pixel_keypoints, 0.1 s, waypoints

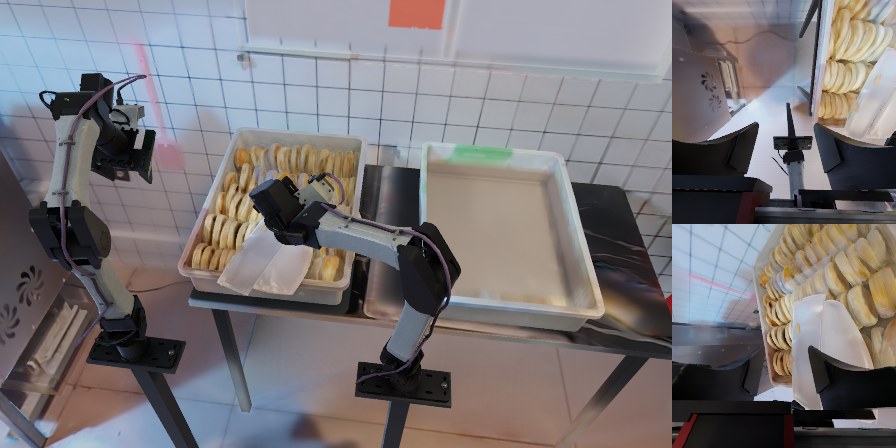R -135 -27 1196, -8 -33 94, 66 69 30, 70. L -471 -111 1189, 8 29 95, 99 9 -11, 87. Camera 1081, 1 -69 -72

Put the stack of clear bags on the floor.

R424529482413467471433509482
